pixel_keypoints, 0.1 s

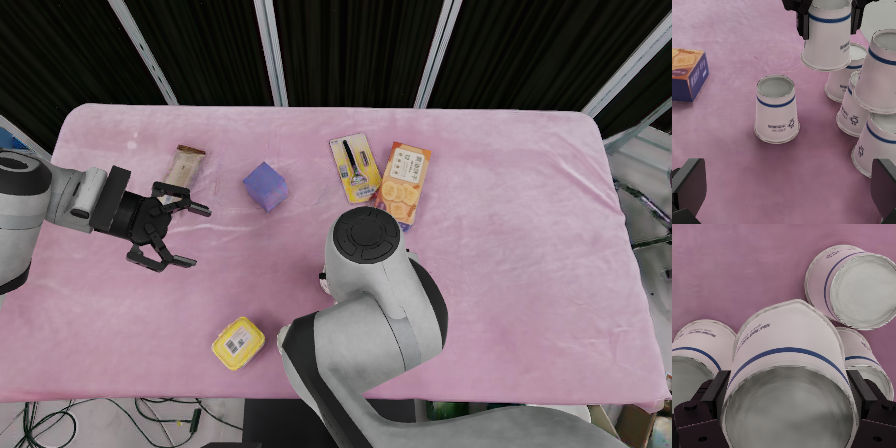R 29 139 704, 0 39 92, 0 92 -39, 56. L -237 23 685, 85 31 42, -16 92 -36, 85. Camera 863, 1 -37 -93

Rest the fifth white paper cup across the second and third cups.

R523631468519618472520679477 L291487500355565498373477501
